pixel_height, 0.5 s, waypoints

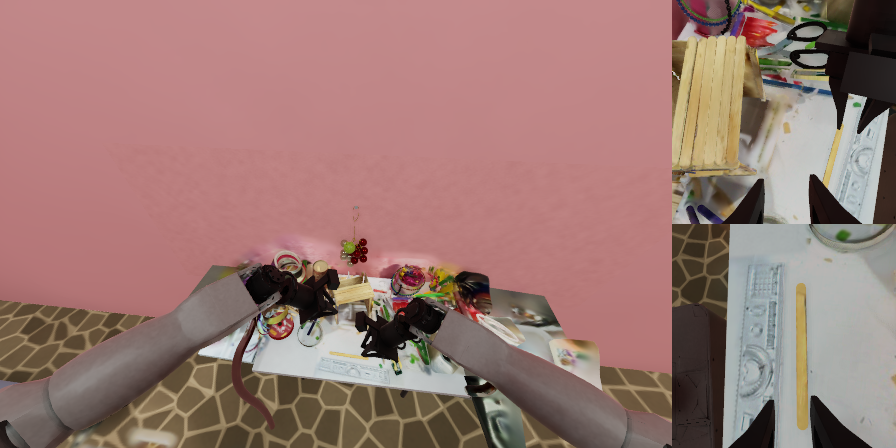R 82 698 277, -61 79 -5, 12 16 98, 20. L -11 582 338, 69 71 13, 19 -1 -98, 25. Base. Camera 755, 0 65 76, 100 0 0

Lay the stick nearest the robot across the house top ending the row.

R365353039498502499501 L332310174501500499501 B500500500
